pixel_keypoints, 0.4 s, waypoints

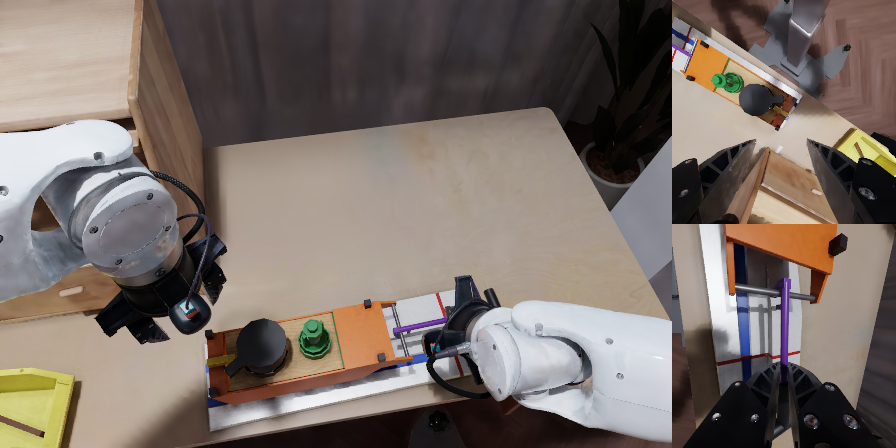R 183 147 773, -11 8 99, -19 -98 6, 8. L -184 109 603, 0 54 84, -74 57 -37, 59. Camera 817, 0 -55 -84

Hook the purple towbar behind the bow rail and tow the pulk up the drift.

R768646492720641493717621493 L318565500319669499377602501
